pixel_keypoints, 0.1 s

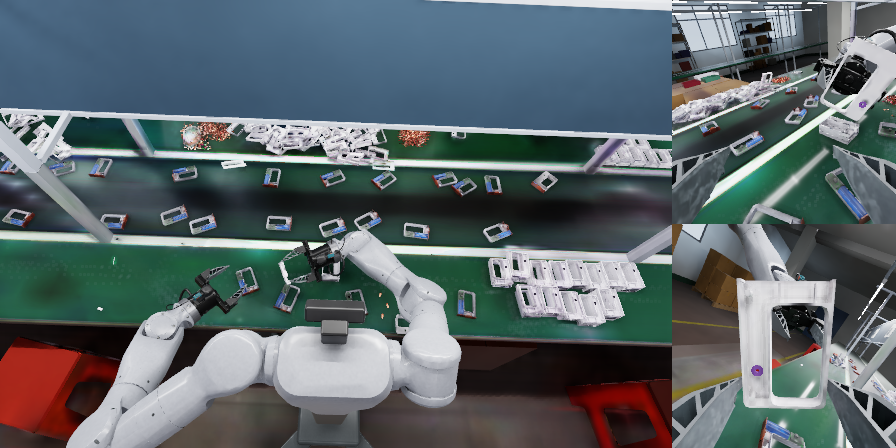R -157 150 1159, -91 34 -23, -34 -94 -2, 63. L -314 168 1133, 61 -50 61, 73 65 -19, 83. Camera 1258, 3 -52 -85

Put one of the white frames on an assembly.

R486550500455585500448554500 L382609517425595501407556496
